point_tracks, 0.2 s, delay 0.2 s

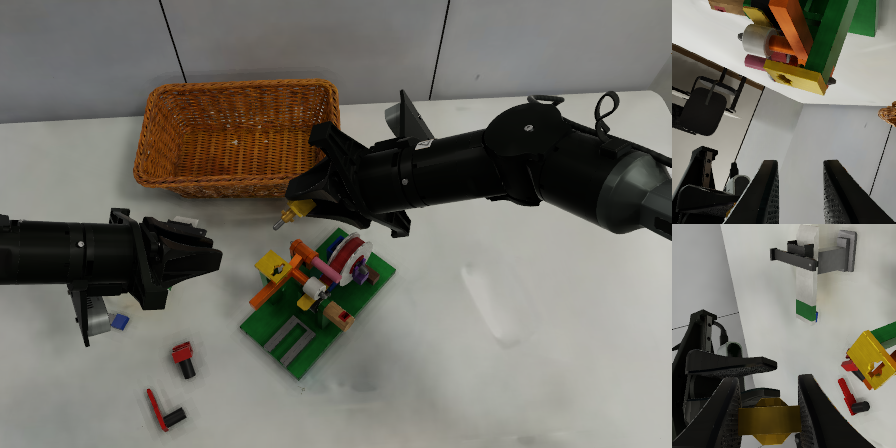R -30 -29 549, -83 12 54, 52 52 68, 24. L -141 33 567, 82 4 58, -49 -47 73, 19. Camera 684, 0 -52 -85
0: (412.5, 176.0, 0.485)
1: (294.5, 183.9, 0.535)
2: (318.0, 207.5, 0.564)
10: (80.6, 254.3, 0.498)
11: (198.3, 246.3, 0.581)
12: (209.6, 264.7, 0.553)

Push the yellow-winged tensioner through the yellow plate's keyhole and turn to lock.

0: (402.2, 175.5, 0.478)
1: (295.4, 191.0, 0.543)
2: (307.8, 198.7, 0.558)
10: (63.5, 295.3, 0.516)
11: (172.6, 284.2, 0.610)
12: (184.3, 305.7, 0.586)
